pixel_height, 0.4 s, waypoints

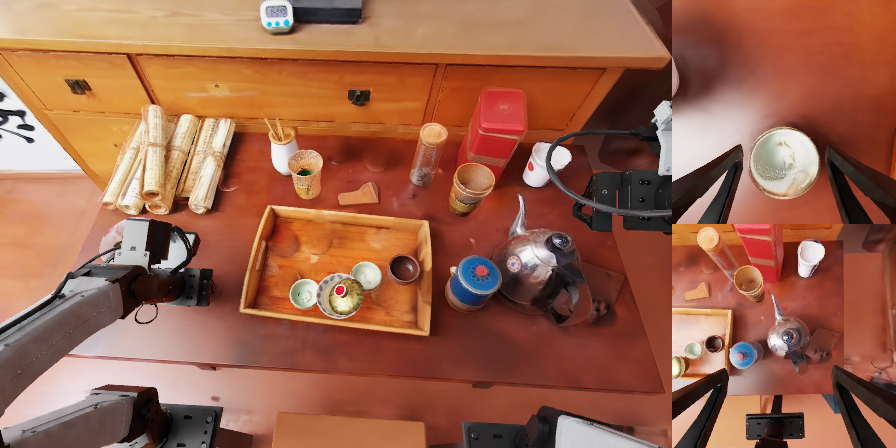R 364 398 266, 2 88 47, 100 1 -6, 98. L -294 681 282, 2 93 38, 100 0 -6, 79. Camera 709, -1 85 53, 100 1 0

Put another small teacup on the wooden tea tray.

R620211312500500500500 L191287026500500500495
